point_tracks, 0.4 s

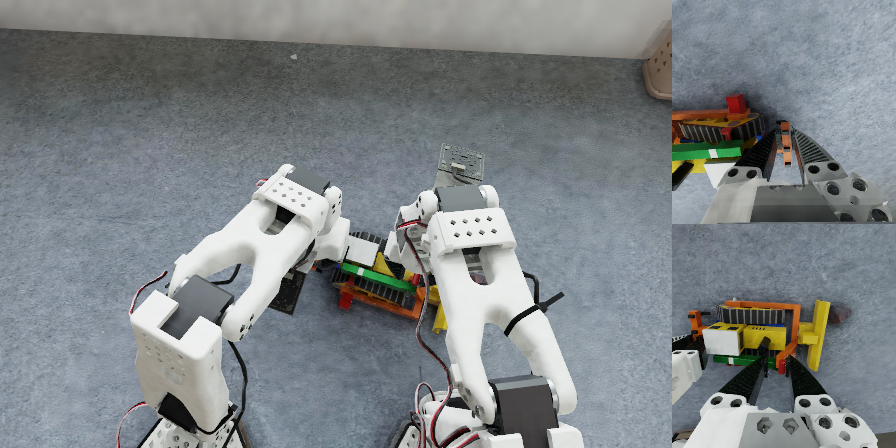R 90 52 504, -2 41 91, 95 28 -10, 9. L -34 32 559, -2 41 91, -95 -30 11, 7. Camera 553, 3 -41 -91
0: (456.8, 227.7, 0.395)
1: (413.2, 272.8, 0.506)
2: (442.1, 281.6, 0.503)
10: (300.3, 205.0, 0.449)
11: (293.1, 249.7, 0.560)
12: (316.7, 257.5, 0.557)

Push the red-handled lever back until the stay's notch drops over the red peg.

0: (448.0, 218.8, 0.389)
1: (407.9, 267.8, 0.499)
2: (433.3, 275.7, 0.496)
10: (300.4, 205.0, 0.449)
11: (296.3, 250.7, 0.560)
12: (313.6, 256.4, 0.558)
